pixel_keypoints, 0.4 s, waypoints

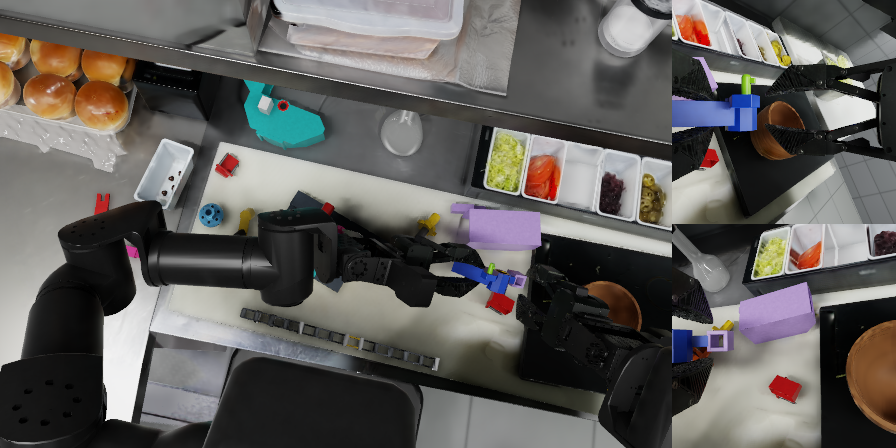R 307 101 890, -16 -24 96, -26 95 20, 34. L 234 81 914, 89 14 44, -25 95 20, 23. Camera 1110, 0 -24 -97

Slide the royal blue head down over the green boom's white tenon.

R770527468736460467712505469 L581562500636584498642561501
